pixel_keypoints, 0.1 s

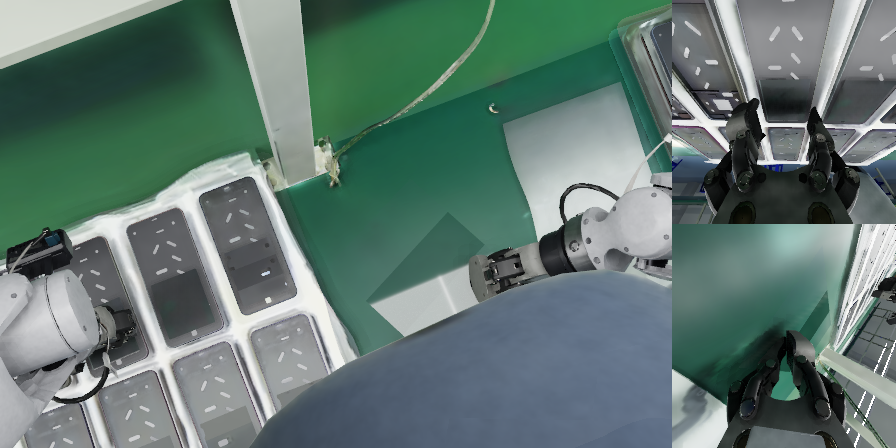R 174 74 1063, -68 31 66, -70 -1 -72, 0. L -277 135 1020, -1 17 99, 92 -37 7, 61. Camera 1068, 0 -18 -98

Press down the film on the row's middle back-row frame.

R723554505648595506638596507 L238657495289649495246675497
